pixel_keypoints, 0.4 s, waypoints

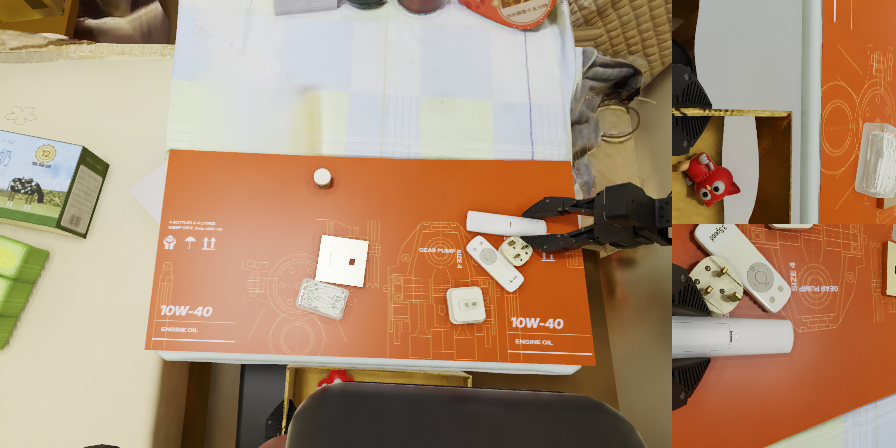R 346 6 775, -56 9 83, 14 -97 21, 36. L -88 333 782, 5 -53 85, 100 5 -3, 4. Camera 776, 0 -24 -97

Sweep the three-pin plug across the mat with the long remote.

R759552482688549494692534485 L440869500457777500446776500
